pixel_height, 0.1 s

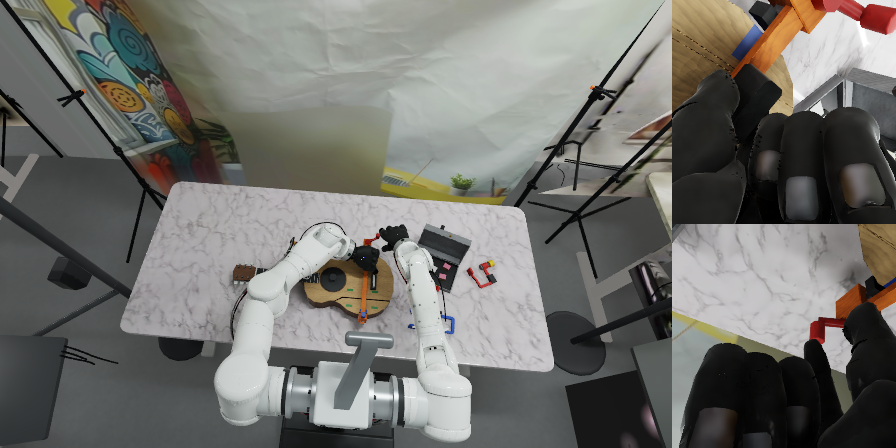R 193 1268 645, -51 86 7, -12 2 -99, 29, tips 17 -135 208, 30 -158 195, 12 -122 113, 25 -126 115, 25 -115 98. L 125 1328 590, -2 99 15, 99 3 -10, 15, tips -8 153 187, 1 165 190, -9 130 109, -4 126 98, 9 126 85. Camera 1416, 0 87 50, 100 0 0

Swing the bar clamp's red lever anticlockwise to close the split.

R383240145498499494503t500500500i500500500 L367263087500500500485t499501500i500500500r500500500
